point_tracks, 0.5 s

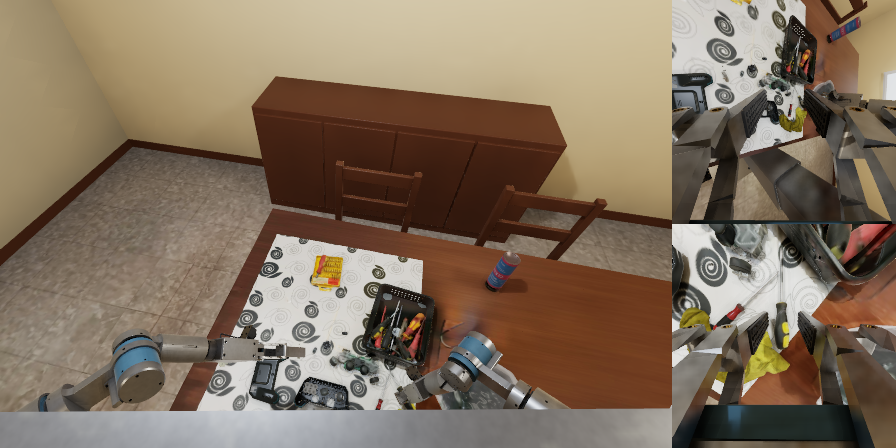R 201 478 908, -8 53 84, 90 -32 29, 40. L -104 313 774, 65 31 70, 76 -30 -57, 48. Base. Camera 1040, 0 -66 -75
0: (419.2, 388.4, 0.807)
1: (397.7, 397.5, 0.900)
2: (415.4, 387.6, 0.917)
10: (251.7, 351.6, 0.691)
11: (302.7, 352.2, 0.755)
12: (283.4, 354.2, 0.794)
base: (0.000, 0.000, 0.000)

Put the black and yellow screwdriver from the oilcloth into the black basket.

0: (417.4, 389.8, 0.823)
1: (396.7, 398.4, 0.916)
2: (413.6, 389.0, 0.932)
10: (251.7, 351.6, 0.691)
11: (303.0, 352.2, 0.754)
12: (283.2, 354.3, 0.794)
base: (0.000, 0.000, 0.001)
